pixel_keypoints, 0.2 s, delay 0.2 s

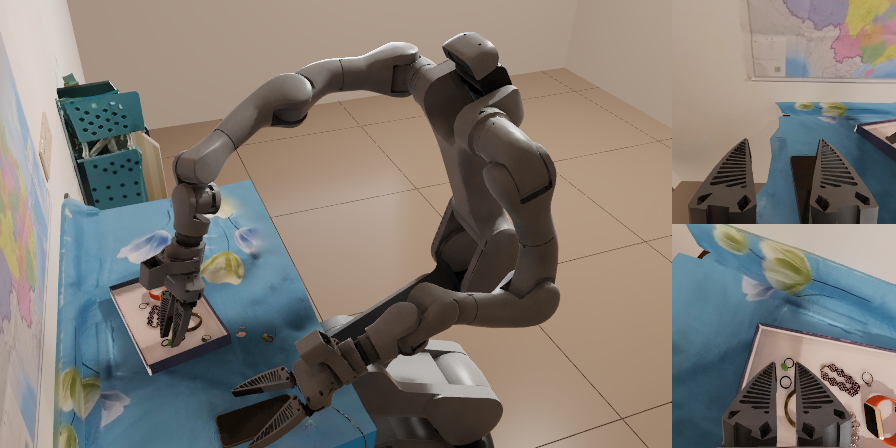R -369 251 1466, -24 90 37, -68 -43 59, 33. L -164 353 1192, -87 48 -4, -33 -53 78, 119. Base. Camera 1060, 0 -83 -56

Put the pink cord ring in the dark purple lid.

R347596501346676501332655503 L468740500402748500419834500 B500500500
